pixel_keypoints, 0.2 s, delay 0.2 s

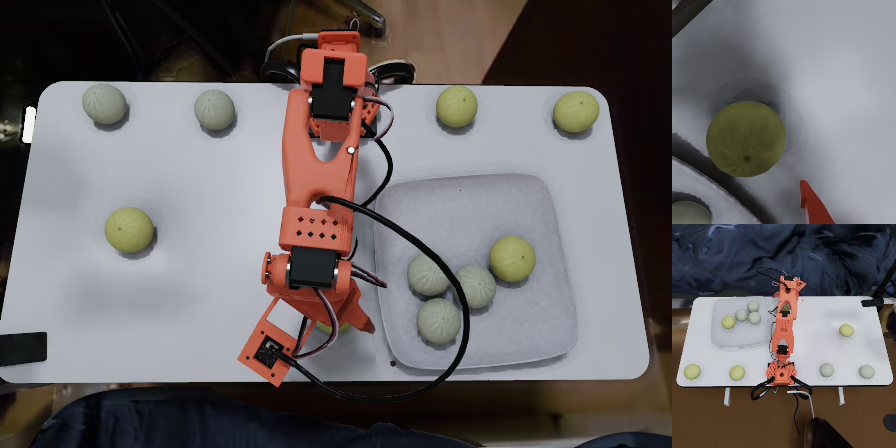R -16 78 454, -2 25 97, -82 -55 12, 71. Camera 531, 2 -23 -97

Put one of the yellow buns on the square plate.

R485597602519648577453577576
